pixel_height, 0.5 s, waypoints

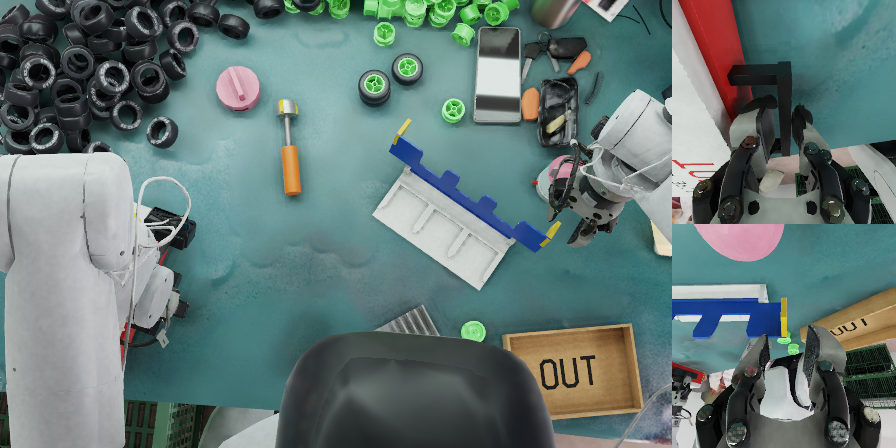R 325 1172 204, -16 96 -23, 81 0 -58, 34. L -256 1254 97, 0 100 0, 94 0 -34, 13. Camera 1299, 0 99 17, 100 0 0

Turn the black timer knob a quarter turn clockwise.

R564224127500500500499 L164303046500500501521
